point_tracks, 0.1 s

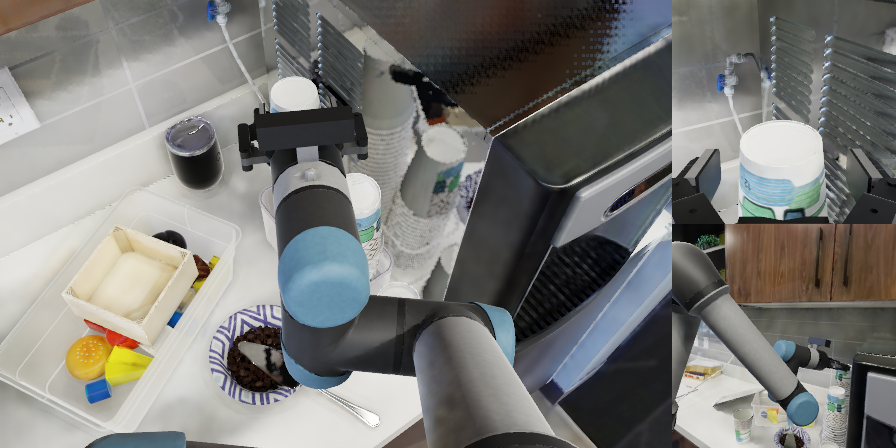R -45 -133 749, -13 -64 75, 99 -11 7, 74. Camera 895, 0 -56 -83
0: (307.4, 170.3, 0.659)
1: (257.9, 114.8, 0.746)
2: (337.7, 107.1, 0.753)

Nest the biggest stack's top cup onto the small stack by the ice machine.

0: (304.5, 159.1, 0.674)
1: (256.2, 105.6, 0.761)
2: (334.7, 98.2, 0.768)
